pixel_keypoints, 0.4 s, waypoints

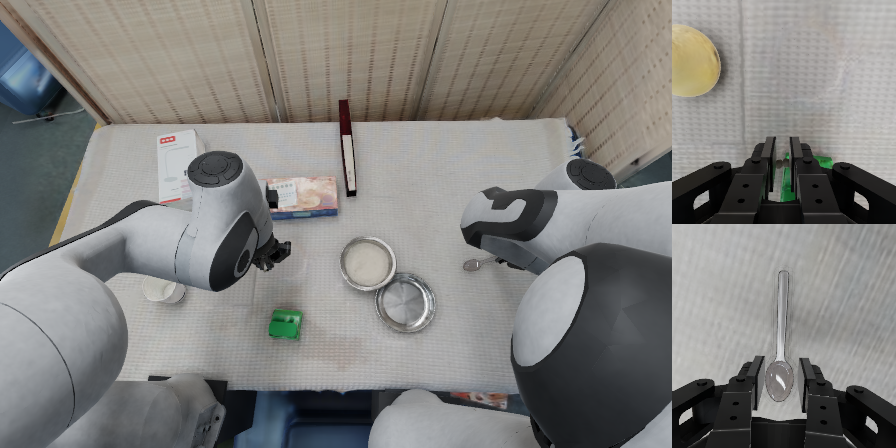R 368 62 813, 2 40 92, 30 87 -38, 25. L -148 80 749, 2 46 89, 100 -2 -1, 10. Camera 859, -2 -40 -92

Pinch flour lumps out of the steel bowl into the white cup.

R686511500656526502668556498 L321523486354566482343566483
